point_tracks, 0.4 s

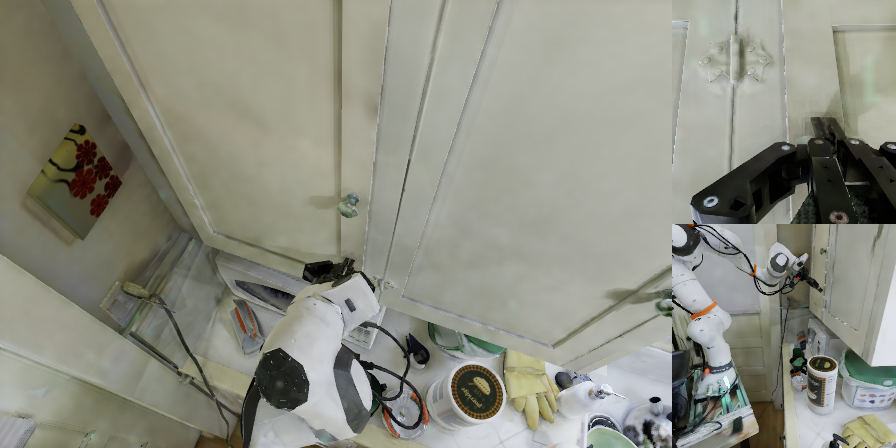R 22 77 807, 26 -31 91, -94 -30 16, 3. Camera 1252, 1 -52 -85
0: (330.8, 294.6, 0.697)
1: (353.8, 267.0, 0.805)
2: (342.1, 263.1, 0.809)

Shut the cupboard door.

0: (314.8, 325.1, 0.671)
1: (353.7, 296.0, 0.775)
2: (315.0, 283.7, 0.787)
